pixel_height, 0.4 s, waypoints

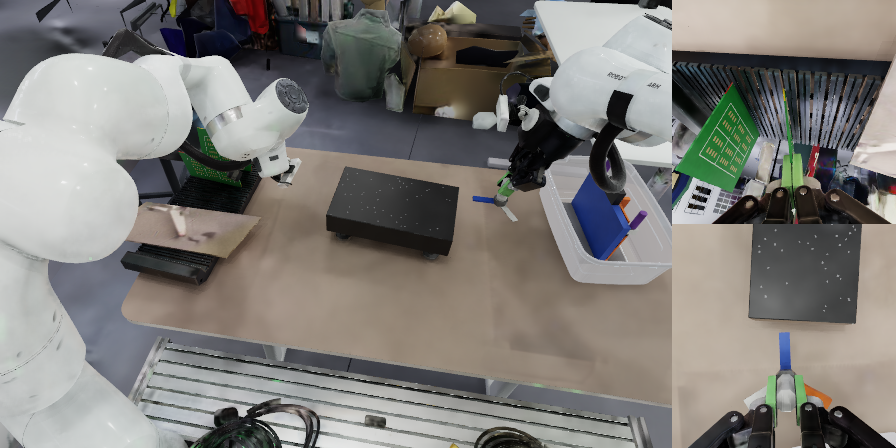R 334 582 600, -34 94 6, 17 0 98, 19. L -251 683 766, -51 79 34, -22 26 -94, 3. Camera 798, 0 76 65, 100 0 0

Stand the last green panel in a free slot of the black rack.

R506186216500500500481 L235163114481499505497
